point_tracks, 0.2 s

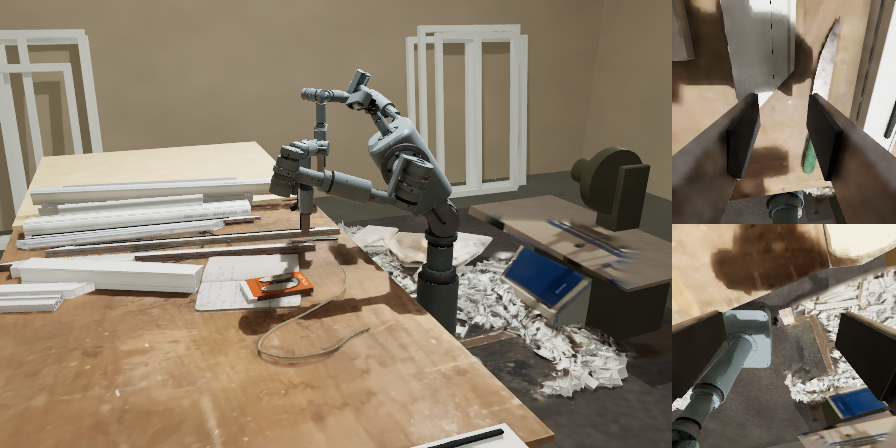R -63 -248 2589, 0 94 34, 4 -34 94, 87. L -113 20 2168, -2 93 37, -16 -37 92, 38. Base. Head 24 58. Camera 830, 0 -94 -34
0: (321.3, 139.6, 2.548)
1: (320.8, 170.1, 2.539)
2: (322.3, 163.9, 2.640)
10: (304.9, 198.2, 2.124)
11: (304.0, 226.4, 2.195)
12: (305.8, 232.4, 2.141)
base: (0.000, 0.000, 0.000)
head: (0.425, 1.011)

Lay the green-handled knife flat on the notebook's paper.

0: (321.2, 139.6, 2.548)
1: (320.8, 170.1, 2.538)
2: (322.2, 163.9, 2.639)
10: (315.6, 197.8, 2.167)
11: (314.9, 225.8, 2.237)
12: (316.3, 231.5, 2.183)
base: (0.000, 0.000, -0.001)
